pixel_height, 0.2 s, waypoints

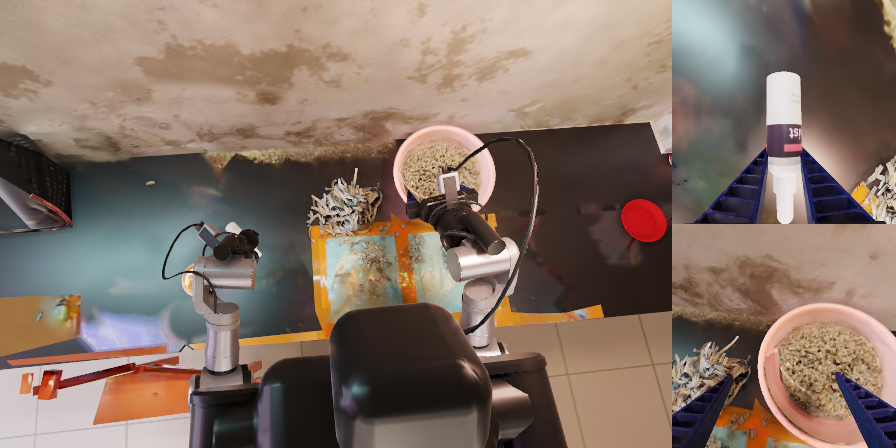R 234 907 322, -19 59 78, 97 -1 24, 103. L -251 1053 210, -10 89 44, 61 -29 73, 31. Camera 1121, 0 97 24, 100 0 0

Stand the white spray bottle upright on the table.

L235240083501481480469
